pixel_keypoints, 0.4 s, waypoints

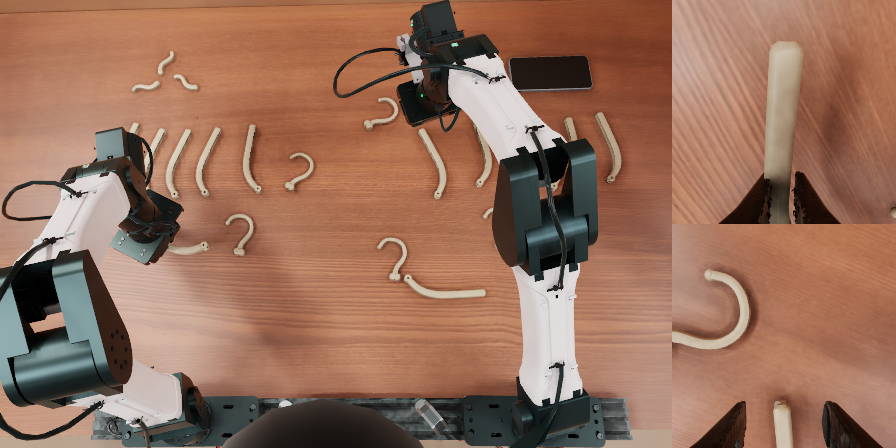R 148 -197 978, -5 5 100, 94 -32 7, 39. L -280 31 923, 0 33 94, 46 -84 29, 11. Camera 930, -3 -31 -95

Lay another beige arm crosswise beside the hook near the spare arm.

R580282523548317519580299521 L329521497348545496346562499
